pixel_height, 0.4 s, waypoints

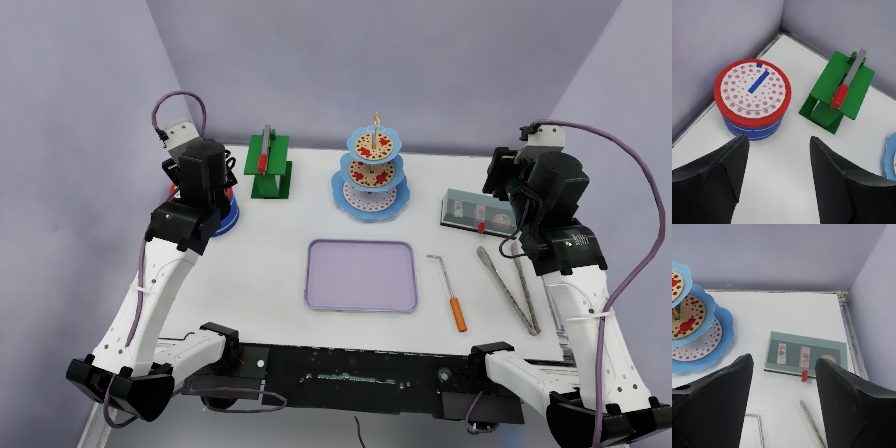R 350 523 496, 13 19 97, 99 -7 -12, 51. L -269 558 512, -42 28 87, 87 -16 47, 50. Camera 921, 1 83 56, 100 -1 0

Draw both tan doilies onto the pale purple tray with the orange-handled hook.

R484238251456488505494 L251214245464537476470
